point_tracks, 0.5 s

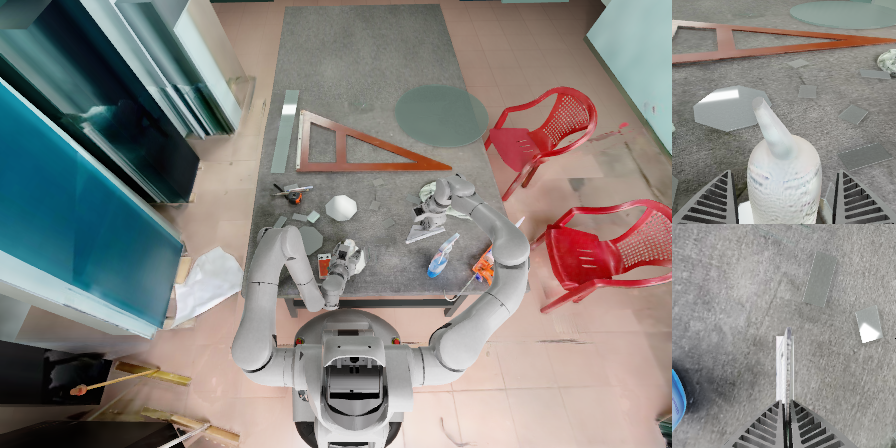R 364 14 1463, -4 42 91, -33 -86 38, 2. L 58 99 1473, 23 -40 89, 97 20 -15, 77. Camera 1407, -2 -54 -84
0: (431.7, 214.6, 1.354)
1: (424.6, 229.6, 1.459)
2: (422.3, 225.0, 1.467)
10: (343.9, 262.0, 1.367)
11: (361.0, 250.2, 1.466)
12: (338.6, 245.2, 1.481)

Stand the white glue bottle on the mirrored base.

0: (431.6, 214.5, 1.354)
1: (424.5, 229.4, 1.459)
2: (422.4, 225.2, 1.467)
10: (345.1, 271.0, 1.333)
11: (364.1, 258.7, 1.431)
12: (337.5, 253.0, 1.448)
